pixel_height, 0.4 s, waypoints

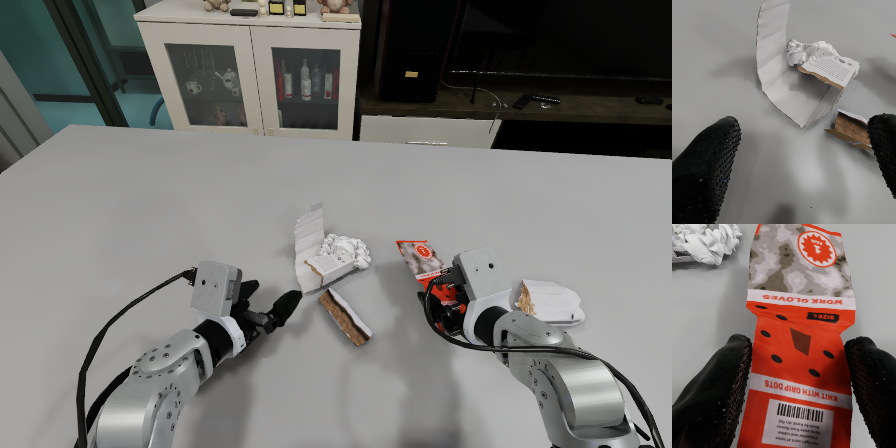R 170 401 272, -25 53 81, 95 -3 32, 49. L -79 392 264, 49 28 83, 87 -28 -42, 67. Camera 451, 2 70 72, 100 -3 0

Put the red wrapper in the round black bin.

R388301088546463501458 L282289099483538448499
